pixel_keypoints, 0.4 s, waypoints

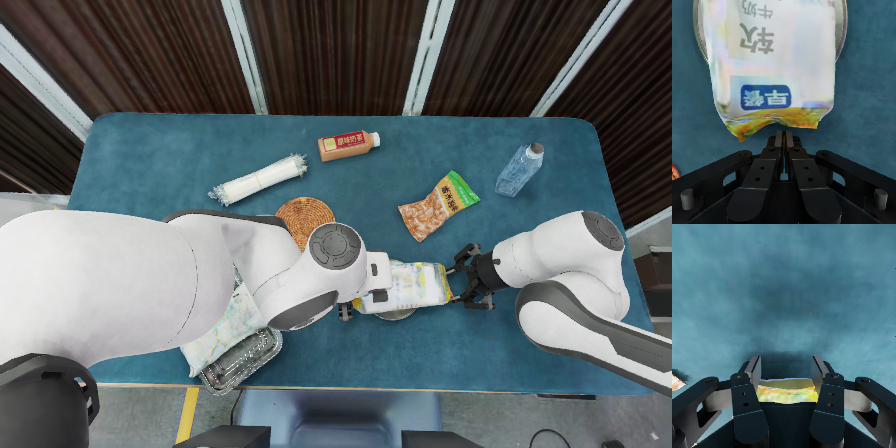R 258 134 817, -40 38 83, 9 92 -38, 46. L 17 154 802, 6 38 92, 9 92 -39, 1. Camera 843, -1 -37 -93

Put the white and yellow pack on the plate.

R671537408622545419628587420 L472535417479569431478558428
